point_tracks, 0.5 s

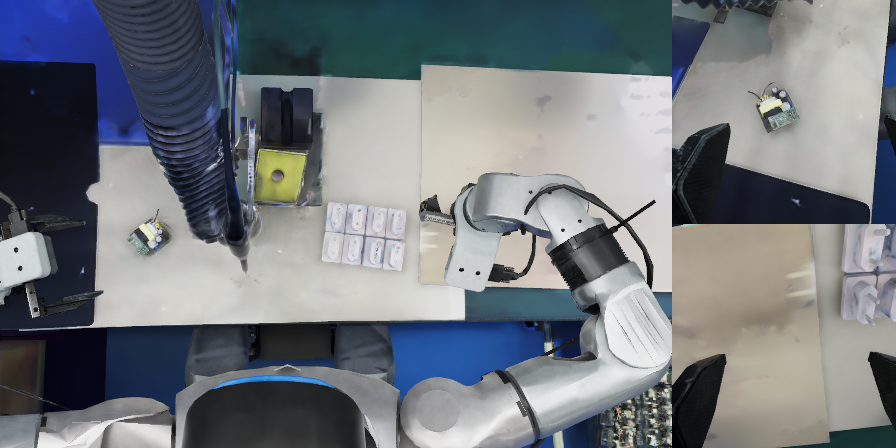R 159 -4 770, -7 11 99, -98 -21 -5, 81. L -304 42 713, 69 -12 72, 27 96 -9, 82. Camera 857, 8 -10 -99
0: (487.8, 208.0, 0.651)
1: (494.7, 228.9, 0.773)
2: (420.2, 212.3, 0.768)
10: (-27.2, 276.9, 0.627)
11: (94.3, 299.3, 0.708)
12: (75.2, 218.2, 0.717)

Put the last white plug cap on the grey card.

0: (518.7, 209.4, 0.642)
1: (520.7, 230.7, 0.764)
2: (444.7, 213.8, 0.758)
10: (-27.2, 277.0, 0.627)
11: (94.3, 299.4, 0.708)
12: (75.2, 218.3, 0.718)
